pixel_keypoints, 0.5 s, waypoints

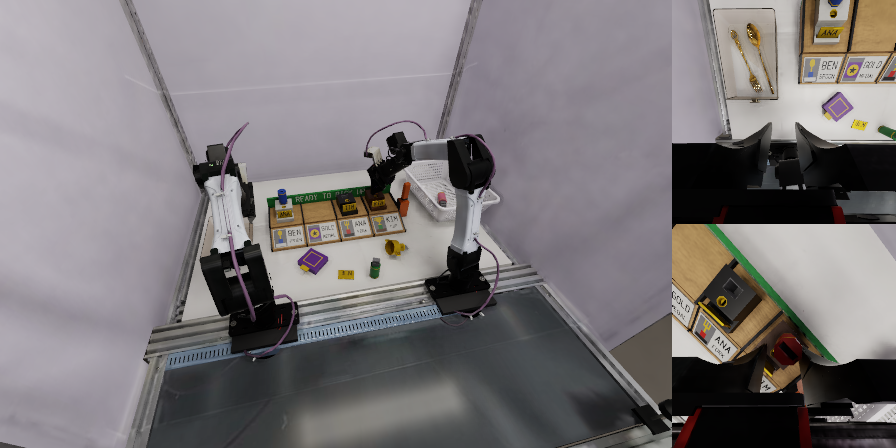R 161 -149 1113, -59 31 75, 52 -57 64, 50. L -270 -16 800, -11 21 97, 98 -14 14, 38. Camera 756, 0 -74 -68

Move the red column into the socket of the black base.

R560424501533449501543435506 L398476500421490501398494499
